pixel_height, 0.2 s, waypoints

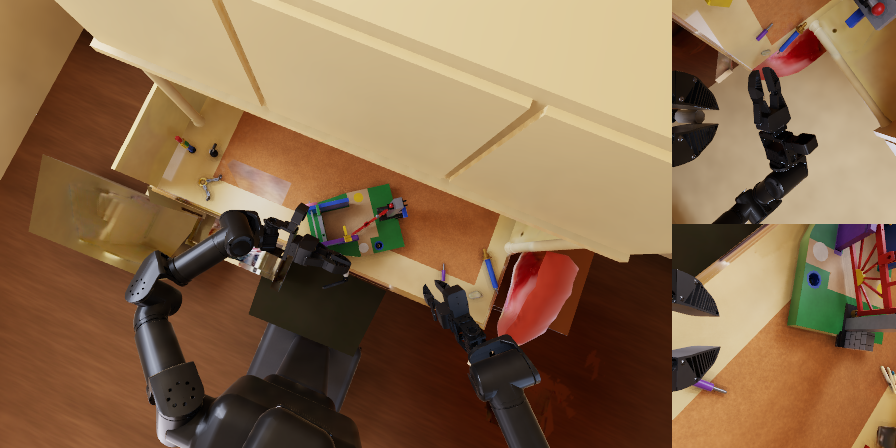R 297 1021 -75, -20 84 51, 92 -1 39, 28. L 29 938 -12, 92 -1 -40, -24 -81 -53, 13. Camera 1126, 0 99 12, 100 0 0

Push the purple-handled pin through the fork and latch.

R437287100495507499501 L345267188500500500487
